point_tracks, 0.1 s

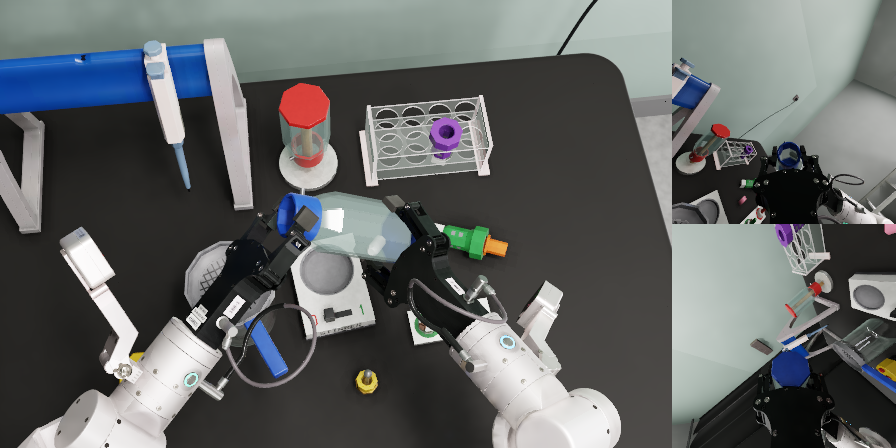R 48 9 816, -57 -67 47, -42 73 53, 58. L -43 -5 769, 61 -78 13, 45 20 -87, 43. Camera 1007, 0 -39 -92
0: (461.2, 320.4, 0.760)
1: (401.9, 203.6, 0.796)
2: (366.4, 260.6, 0.837)
10: (210.3, 320.8, 0.753)
11: (304.4, 225.4, 0.741)
12: (277.6, 212.3, 0.796)

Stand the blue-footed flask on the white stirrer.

0: (461.1, 320.4, 0.760)
1: (399.2, 207.7, 0.798)
2: (368.5, 256.9, 0.834)
10: (210.3, 320.8, 0.753)
11: (300.9, 223.7, 0.748)
12: (280.6, 213.8, 0.789)
